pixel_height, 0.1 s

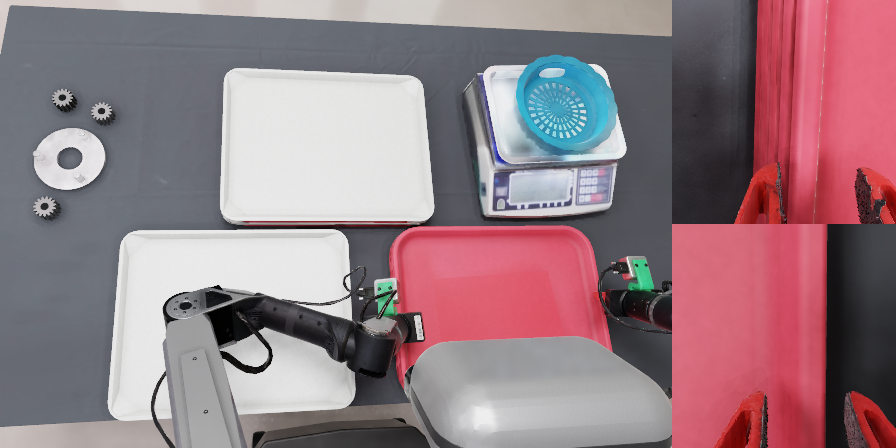R 678 934 135, -3 94 34, 100 1 4, 24. L 246 937 80, 44 86 26, 88 -46 5, 24. Camera 1010, 12 95 28, 99 -13 0

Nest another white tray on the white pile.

R605293086501500499501 L398318082500501500501
